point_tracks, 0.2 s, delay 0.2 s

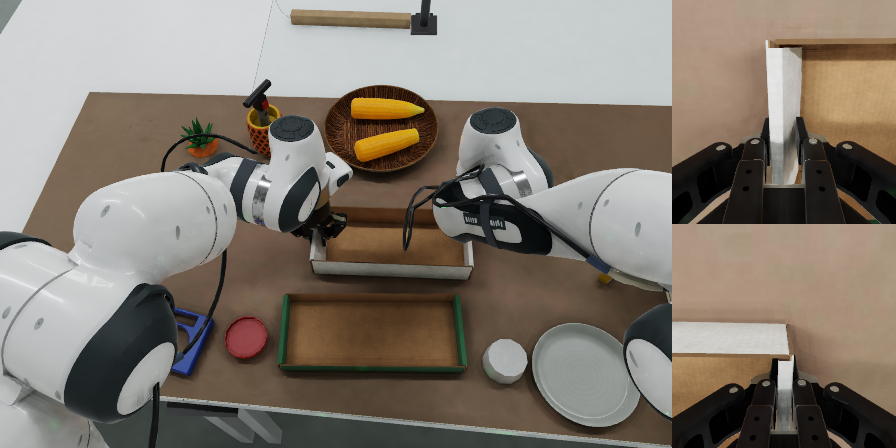R 275 19 1057, 9 52 85, 100 -1 -10, 10. L -38 34 1060, 9 53 84, 99 2 -12, 22. Camera 949, -6 -52 -85
0: (474.5, 201.0, 0.955)
1: (458.9, 233.0, 1.058)
2: (473.2, 232.9, 1.055)
10: (311.0, 208.6, 0.959)
11: (328.2, 240.5, 1.058)
12: (308.5, 239.9, 1.063)

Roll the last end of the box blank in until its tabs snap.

0: (472.3, 202.0, 0.967)
1: (461.9, 233.7, 1.069)
2: (471.5, 233.5, 1.067)
10: (312.6, 209.7, 0.964)
11: (327.9, 240.9, 1.064)
12: (308.5, 240.2, 1.068)
